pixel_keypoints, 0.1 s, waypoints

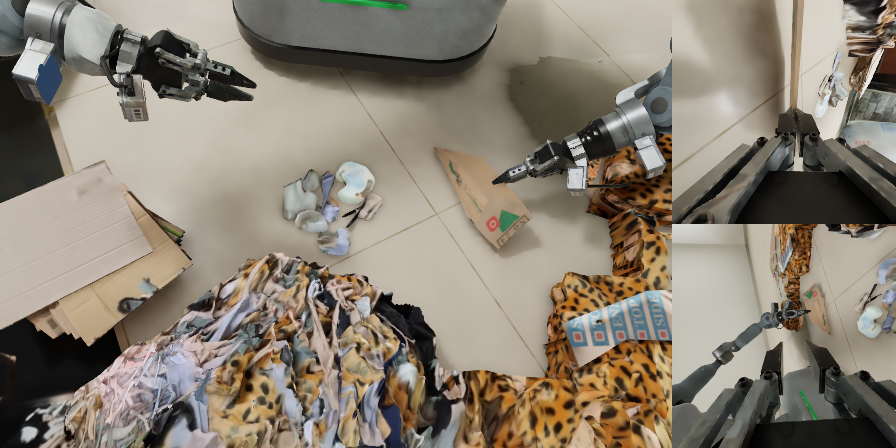R -118 -176 564, 94 22 26, -33 36 87, 25. L 304 -80 807, -81 37 46, -55 -17 -82, 3. Camera 752, 3 -41 -91

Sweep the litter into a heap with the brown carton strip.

R315257500413282496408317503 L729401512663442514665445508
